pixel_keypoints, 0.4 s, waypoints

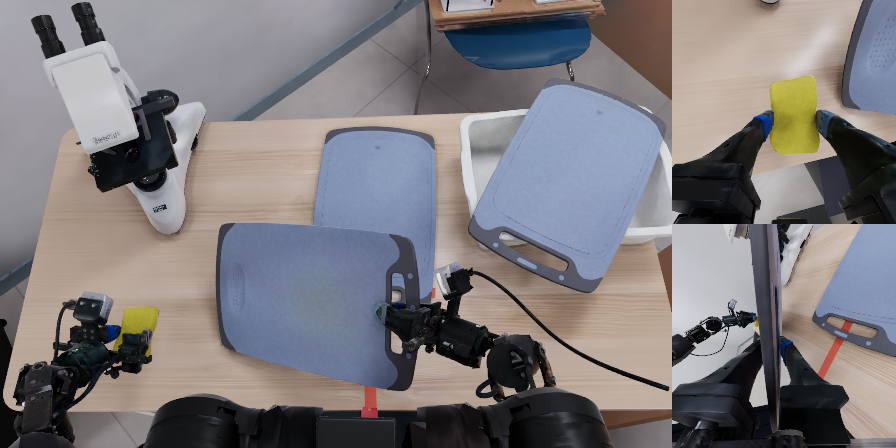R 69 128 811, -82 -24 53, 56 -8 83, 7. L -343 184 927, 23 -18 96, 97 8 -22, 51. Camera 994, -6 -40 -91

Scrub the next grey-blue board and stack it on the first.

R628661477546623479553612470 L230729497283681505267676493
